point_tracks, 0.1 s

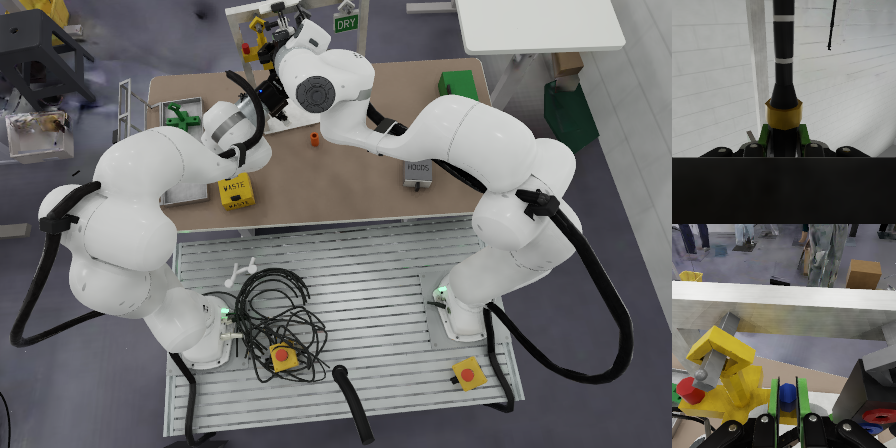R -137 -445 937, -31 -63 71, 94 -33 11, 17. L -78 -431 1031, 74 -67 2, -65 -71 26, 26. Camera 1127, -1 -34 -94
0: (290.4, 56.4, 0.851)
1: (272.3, 42.6, 0.935)
2: (286.7, 38.5, 0.939)
10: (273.3, 92.4, 1.029)
11: (301.2, 57.3, 1.037)
12: (312.2, 67.7, 1.025)

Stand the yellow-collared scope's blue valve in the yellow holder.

0: (290.8, 56.4, 0.851)
1: (269.6, 43.5, 0.934)
2: (289.3, 37.7, 0.940)
10: (273.3, 92.4, 1.029)
11: (304.3, 60.2, 1.033)
12: (309.1, 64.8, 1.028)
